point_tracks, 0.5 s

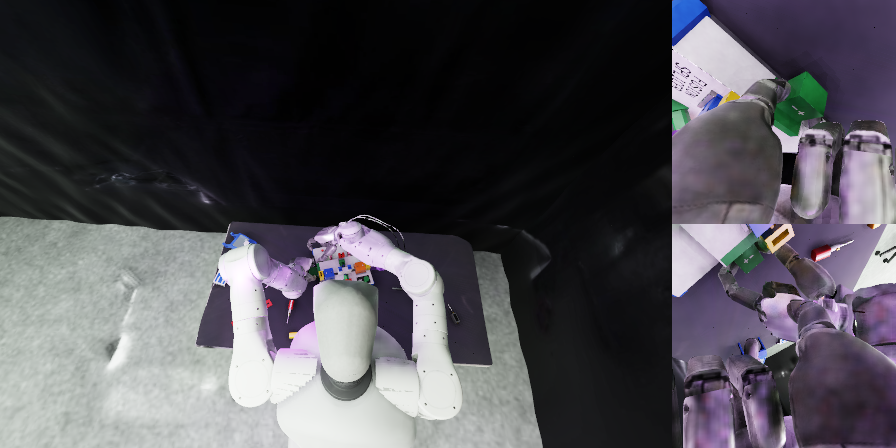R -79 124 1297, -36 72 60, 51 69 -52, 49, tips -44 -65 202, -40 -123 200, -18 -75 99, 1 -78 91, 19 -87 80. L -104 212 1389, 22 47 86, -25 -82 51, 31, tips -44 76 197, -44 118 199, -17 75 101, 3 76 93, 21 82 84. Camera 1324, 2 -53 -85
0: (326.8, 233.8, 1.226)
1: (313.0, 248.0, 1.315)
2: (320.9, 260.3, 1.279)
3: (-0.044, -0.065, 0.202)
4: (-0.040, -0.123, 0.200)
5: (-0.018, -0.075, 0.099)
6: (0.001, -0.078, 0.091)
7: (0.019, -0.087, 0.080)
10: (304.2, 262.1, 1.286)
11: (311.3, 266.8, 1.402)
12: (313.8, 277.2, 1.376)
13: (-0.044, 0.076, 0.197)
14: (-0.044, 0.118, 0.199)
15: (-0.017, 0.075, 0.101)
16: (0.003, 0.076, 0.093)
17: (0.021, 0.082, 0.084)

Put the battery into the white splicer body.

0: (326.8, 233.9, 1.226)
1: (312.8, 247.8, 1.316)
2: (321.0, 260.5, 1.279)
3: (-0.044, -0.066, 0.202)
4: (-0.040, -0.122, 0.200)
10: (305.8, 261.8, 1.287)
11: (313.0, 267.3, 1.401)
12: (315.1, 276.3, 1.378)
